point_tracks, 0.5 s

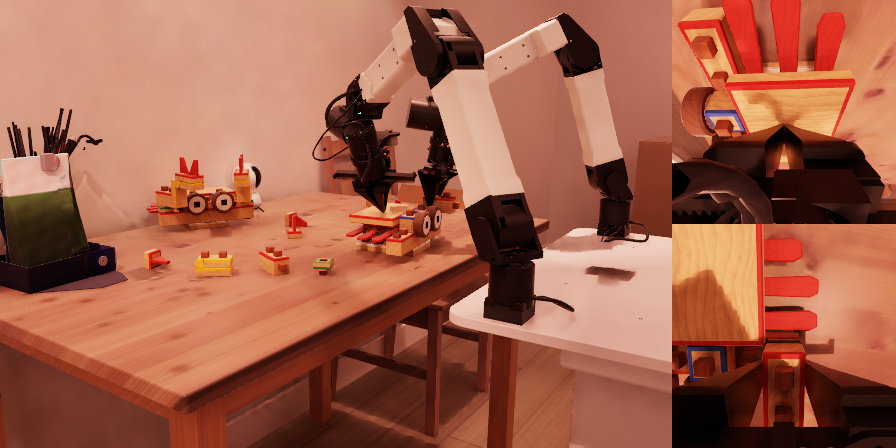R 207 -53 1396, -15 95 28, 47 -18 86, 31. L 94 -34 1311, 28 76 59, -85 -8 52, 0. Camera 334, 0 -98 -21
0: (443.4, 144.6, 1.363)
1: (428.3, 201.2, 1.374)
2: (436.4, 197.7, 1.418)
10: (367.6, 158.5, 1.241)
11: (378.3, 206.8, 1.317)
12: (387.1, 207.5, 1.306)

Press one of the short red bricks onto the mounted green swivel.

0: (443.2, 147.1, 1.364)
1: (429.9, 203.4, 1.381)
2: (436.0, 200.6, 1.414)
10: (368.0, 161.7, 1.242)
11: (377.8, 210.8, 1.316)
12: (386.8, 211.6, 1.305)
